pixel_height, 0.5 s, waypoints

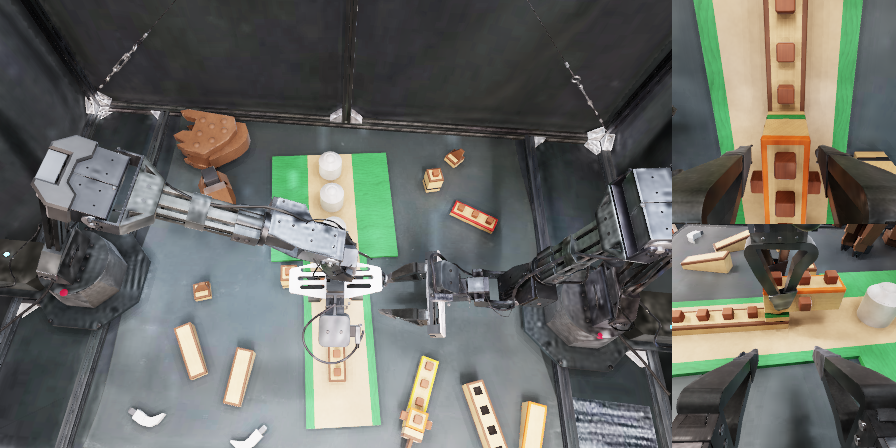R 101 813 249, -94 33 6, 6 -2 100, 48. L 10 803 247, 2 100 0, -100 2 -2, 46. Camera 867, 1 90 44, 100 -1 0

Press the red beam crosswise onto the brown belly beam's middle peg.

R411268088509509470501 L335284123500500500502
